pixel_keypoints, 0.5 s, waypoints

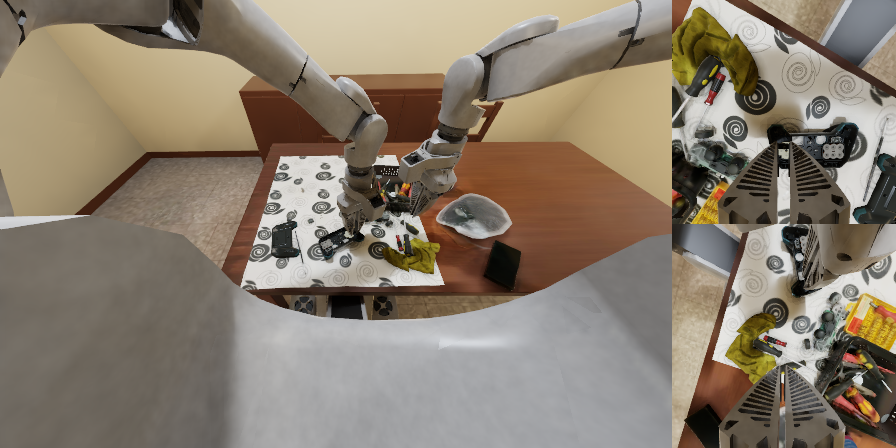R 242 -35 591, 1 64 77, -34 -72 60, 4. L 59 22 648, 1 63 77, -87 38 -30, 16. Base. Head 0 51. Camera 560, -1 -64 -77

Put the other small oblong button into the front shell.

R593436500582489495575478505 L520473500514513502521508497 E500499
